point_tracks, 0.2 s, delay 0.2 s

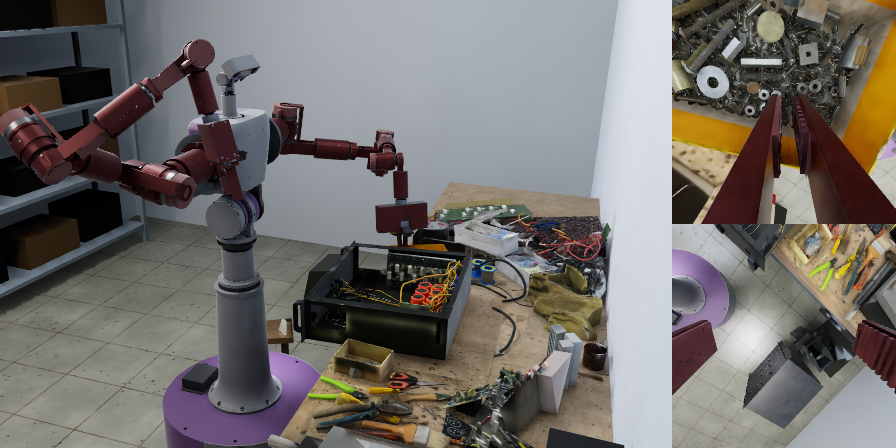R -230 -72 1430, 24 94 24, 35 15 -93, 92. L 215 92 2077, 5 98 19, -95 11 -30, 7. Camera 835, 0 -94 -34
0: (216.9, 138.8, 1.401)
1: (227.6, 189.0, 1.481)
2: (237.6, 194.1, 1.378)
10: (401.7, 215.8, 2.054)
11: (398.9, 252.9, 2.073)
12: (406.7, 251.9, 2.081)

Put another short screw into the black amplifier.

0: (216.9, 138.9, 1.401)
1: (227.6, 189.1, 1.481)
2: (237.5, 194.2, 1.378)
10: (401.0, 216.2, 2.053)
11: (398.9, 253.4, 2.071)
12: (406.6, 252.2, 2.080)
